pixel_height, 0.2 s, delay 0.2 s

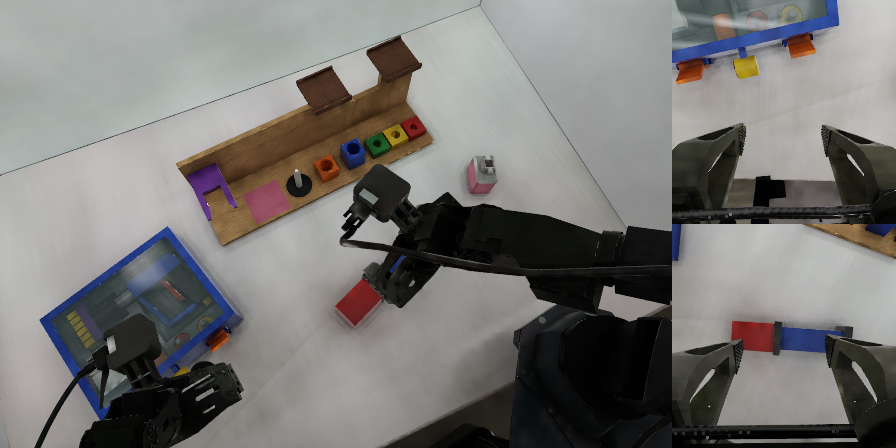R 69 576 173, -30 93 22, 66 3 75, 68. L -184 611 -14, 0 99 14, 88 -7 48, 68. Camera 763, -1 94 35, 100 1 0

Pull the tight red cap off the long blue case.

R389253180495515500500 L217382152501487496500
